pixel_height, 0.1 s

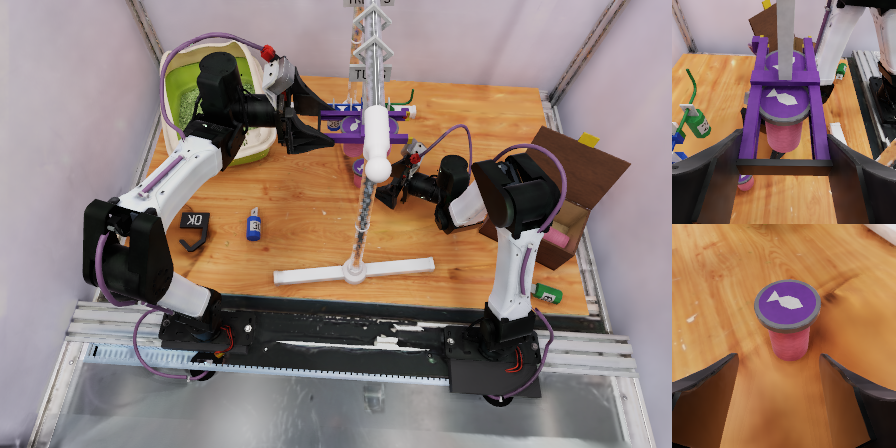R 116 866 569, -88 11 46, 46 4 89, 64. L -7 588 505, 100 0 -1, -1 0 -100, 64. Camera 921, 1 89 46, 100 -1 0

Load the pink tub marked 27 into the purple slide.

R379178056503499500501 L329125333500500500484
